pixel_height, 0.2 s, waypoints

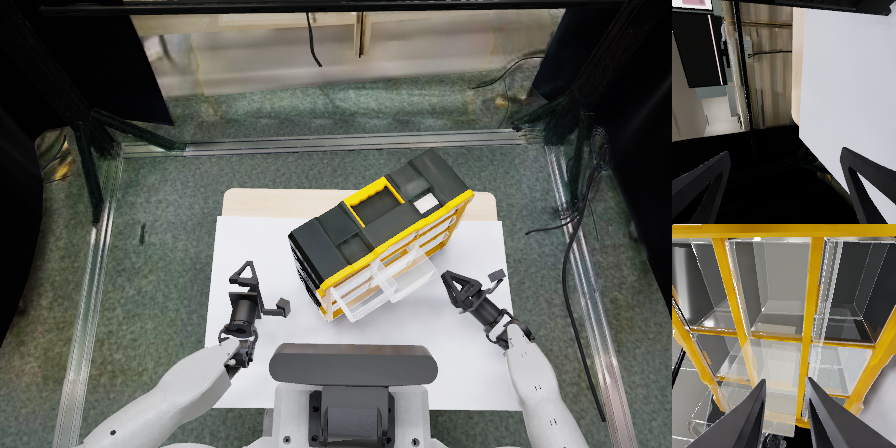R 255 1153 368, -71 -16 68, -10 99 12, 32. L -223 1157 372, 4 34 94, -2 94 -34, 89. Camera 1280, -1 91 40, 100 1 0

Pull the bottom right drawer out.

R448269118492501493499
